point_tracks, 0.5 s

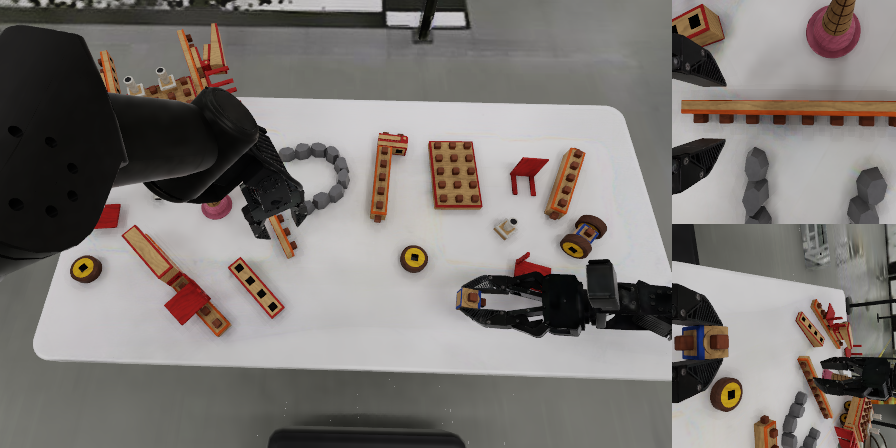R 220 126 650, -85 5 53, 18 -91 38, 31. L -104 4 744, 0 39 92, 90 -41 17, 53. Camera 740, 0 -39 -92
0: (552.2, 304.7, 0.587)
1: (468.5, 315.7, 0.640)
2: (470.3, 285.2, 0.659)
10: (271.5, 197.8, 0.633)
11: (298.7, 218.5, 0.750)
12: (263.3, 234.3, 0.738)

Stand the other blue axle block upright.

0: (518.5, 272.5, 0.615)
1: (441.9, 277.0, 0.674)
2: (442.8, 265.9, 0.682)
10: (271.4, 197.9, 0.633)
11: (298.6, 218.5, 0.750)
12: (263.3, 234.4, 0.738)
